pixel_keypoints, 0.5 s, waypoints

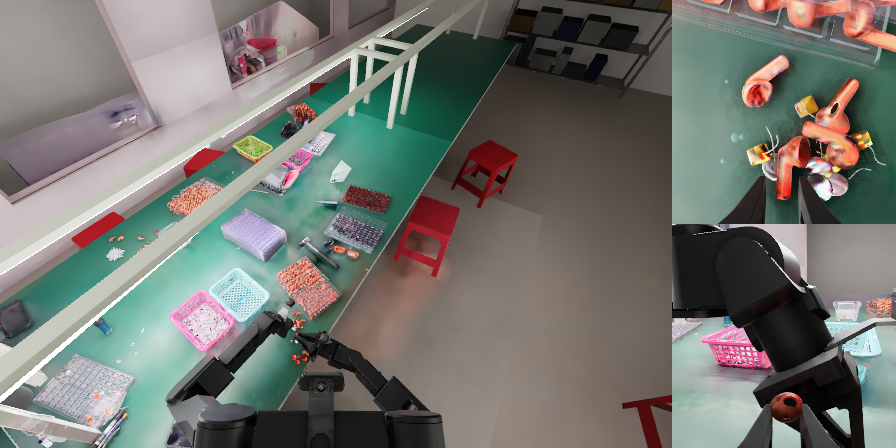R -139 418 1124, -91 -40 8, 35 -67 65, 14. L -192 409 1233, 32 34 89, 80 40 -44, 16. Camera 1215, 1 -66 -75

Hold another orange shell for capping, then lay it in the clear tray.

R492688500462672503464664497 L439649501455653503451648499
